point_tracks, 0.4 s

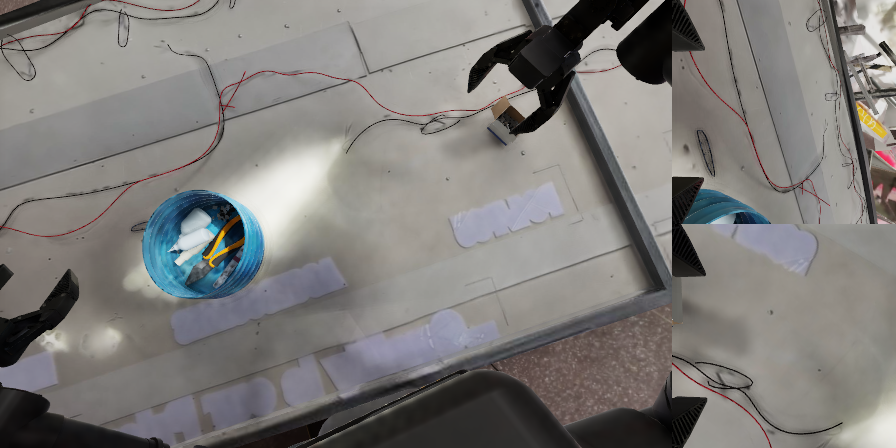R 280 -202 661, -24 33 91, -67 -74 9, 100. L -480 67 594, 6 -71 71, 100 7 -1, 103. Camera 755, 0 -15 -99
0: (536.8, 66.6, 0.551)
1: (511.3, 137.4, 0.655)
2: (465.3, 91.4, 0.666)
10: (-6.9, 330.8, 0.509)
11: (83.1, 267.2, 0.593)
12: (9.9, 261.8, 0.595)

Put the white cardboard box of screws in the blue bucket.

0: (577.9, 53.6, 0.585)
1: (550.6, 123.0, 0.689)
2: (503.7, 79.6, 0.702)
